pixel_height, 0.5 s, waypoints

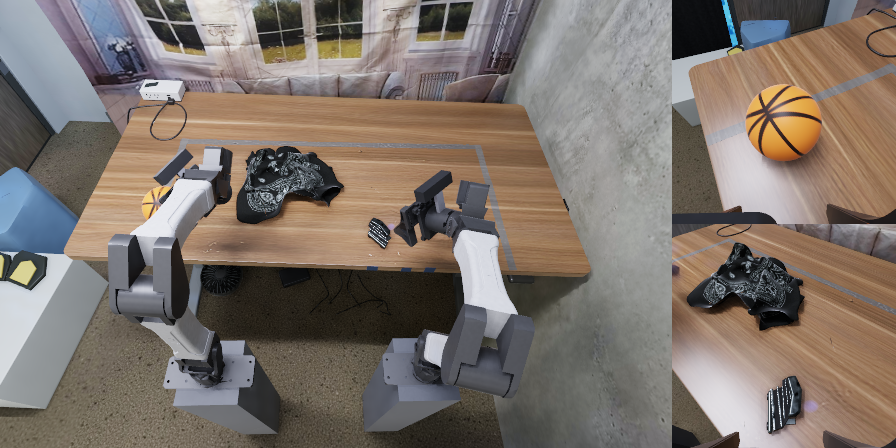R 200 741 502, -58 52 63, 75 2 67, 72. L -342 760 545, -70 61 36, 45 -1 90, 74. Camera 887, 2 83 56, 100 -3 0

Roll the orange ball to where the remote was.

R408224146500500500501 L195215117496499502500
